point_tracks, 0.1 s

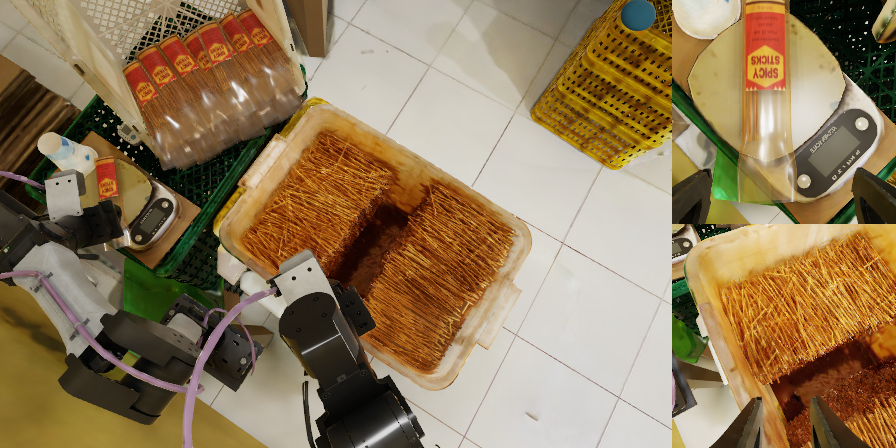R -28 88 584, -23 -42 88, 87 -49 -1, 25. L -449 -15 807, -10 -29 95, 97 -22 3, 72. Camera 925, -1 -24 -97
0: (335.3, 348.9, 0.479)
1: (300.8, 297.0, 0.585)
2: (329.3, 280.9, 0.584)
10: (64.5, 236.9, 0.693)
11: (120.9, 210.8, 0.809)
12: (72.1, 221.8, 0.806)

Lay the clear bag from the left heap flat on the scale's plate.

0: (335.4, 349.0, 0.479)
1: (300.5, 297.2, 0.584)
2: (329.6, 280.7, 0.584)
10: (65.4, 237.7, 0.694)
11: (121.9, 211.7, 0.809)
12: (73.3, 222.7, 0.807)
